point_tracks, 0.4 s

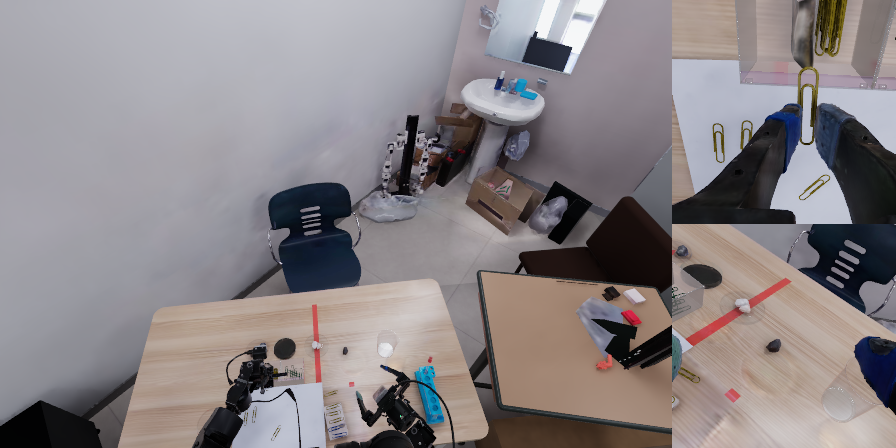R 100 458 1003, -58 -41 71, 71 -68 19, 94. L -234 530 1145, 2 55 84, 99 -12 5, 8. Camera 1281, -3 -67 -74
0: (399.1, 412.6, 0.918)
1: (356.6, 395.0, 0.993)
2: (383.5, 365.2, 1.014)
10: (258.6, 376.0, 1.044)
11: (270.2, 381.7, 1.145)
12: (261.9, 382.9, 1.144)

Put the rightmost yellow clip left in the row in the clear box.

10: (265.3, 363.6, 1.074)
11: (275.5, 370.2, 1.175)
12: (269.0, 371.0, 1.174)
